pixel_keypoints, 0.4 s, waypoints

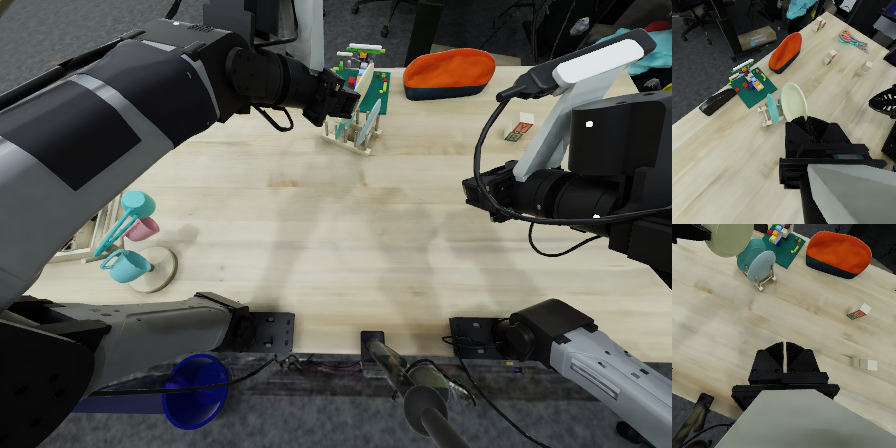R 229 -77 430, -19 -32 93, 92 -39 6, 4. L 23 -214 430, 64 -23 73, 65 67 -36, 4. Camera 532, -3 -38 -93

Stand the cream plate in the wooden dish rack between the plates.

R701454499631435500641429499 L465304588517322572511315568
